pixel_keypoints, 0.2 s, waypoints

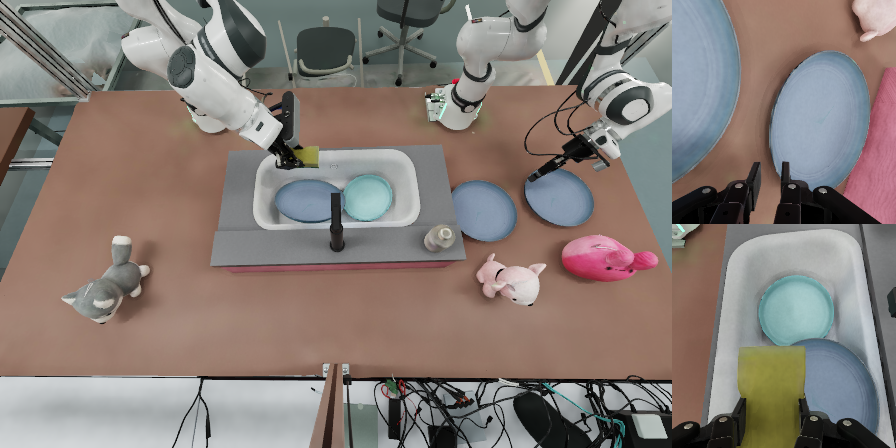R -101 -189 736, 46 21 86, 4 97 -26, 44. L 702 -164 927, -53 53 65, -70 15 -70, 21. Camera 937, -2 -34 -94

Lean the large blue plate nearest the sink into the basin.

R436368500465394493465406507 L735396500697433503698432495
